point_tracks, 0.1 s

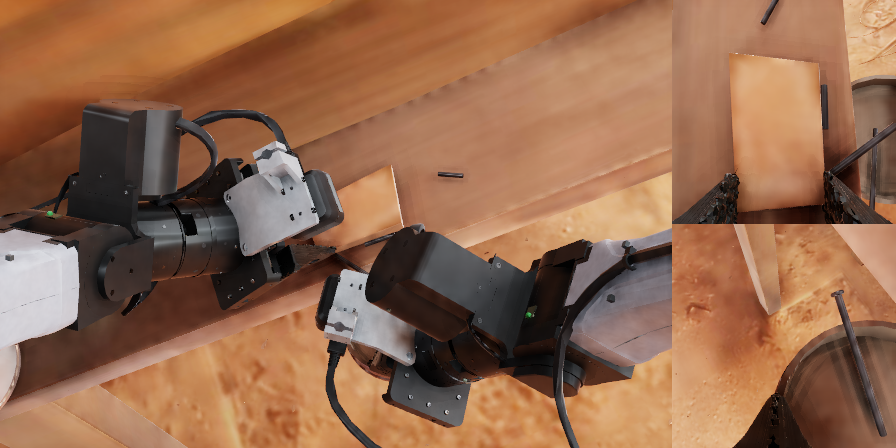R 40 118 856, -45 26 85, 25 -88 41, 0. L -20 3 844, 73 -6 68, 32 91 -26, 44. Camera 710, -22 -47 -86
0: (464.4, 342.7, 0.754)
1: (380.7, 378.3, 0.852)
2: (386.5, 355.3, 0.860)
10: (190.1, 238.2, 0.762)
11: (323.7, 264.1, 0.835)
12: (299.5, 193.0, 0.852)

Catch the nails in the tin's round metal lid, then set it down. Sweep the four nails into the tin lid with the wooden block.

0: (463.6, 342.5, 0.756)
1: (380.1, 379.1, 0.853)
2: (385.5, 356.7, 0.862)
10: (186.4, 250.8, 0.759)
11: (318.9, 281.3, 0.831)
12: (298.9, 217.2, 0.850)
